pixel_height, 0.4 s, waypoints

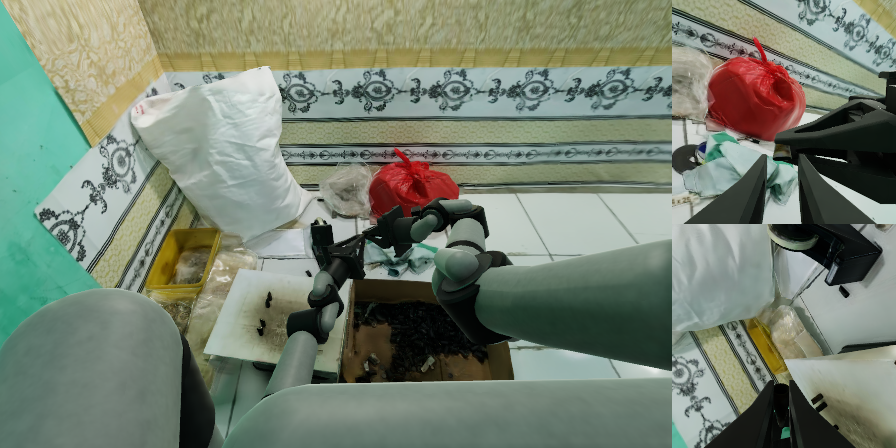R 68 580 541, -73 53 43, 30 81 -50, 9. L 43 576 513, 49 4 87, 78 -46 -42, 19. Base. Camera 818, -1 71 70, 100 1 0

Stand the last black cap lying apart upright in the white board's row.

R368234238500500500498 L358241238499499500499
